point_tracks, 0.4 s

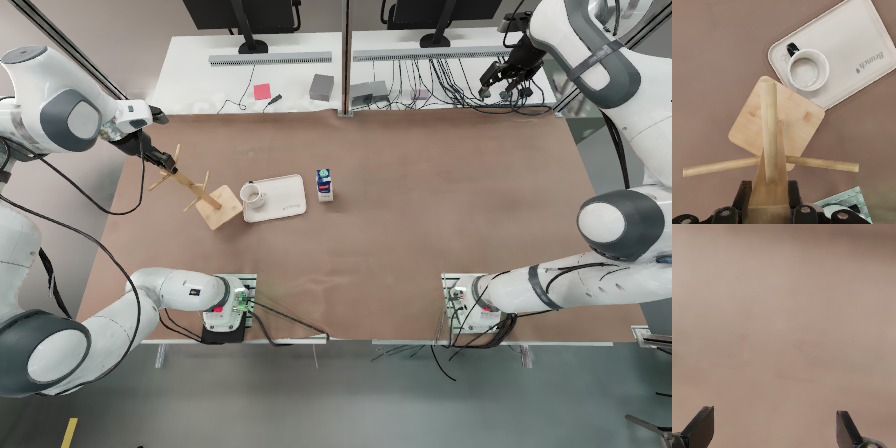R 498 -411 724, -3 27 96, 98 -16 8, 85. L -524 -173 721, 2 33 94, 94 31 -13, 26. Camera 1055, -2 -32 -95
0: (525.3, 56.4, 0.609)
1: (478.3, 95.4, 0.720)
2: (509.5, 91.5, 0.728)
10: (136.6, 143.6, 0.608)
11: (175.0, 170.8, 0.718)
12: (162.5, 166.8, 0.724)

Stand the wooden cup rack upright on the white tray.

10: (160.2, 133.7, 0.610)
11: (190.9, 161.5, 0.722)
12: (185.7, 159.2, 0.725)
